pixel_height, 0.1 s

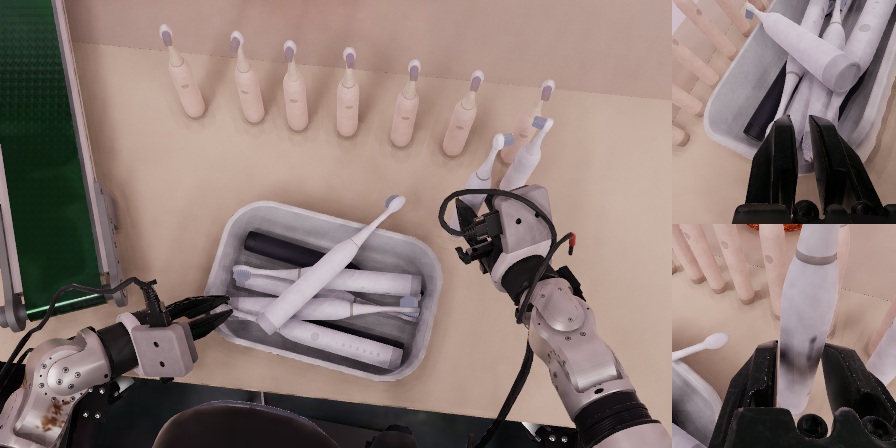R 146 863 273, -36 42 83, 93 10 35, 24. L -122 893 166, 82 37 43, 23 48 -85, 8. Camera 972, 0 96 28, 100 0 0

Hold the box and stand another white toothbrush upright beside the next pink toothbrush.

R478196110510505498476 L218311072497500502501
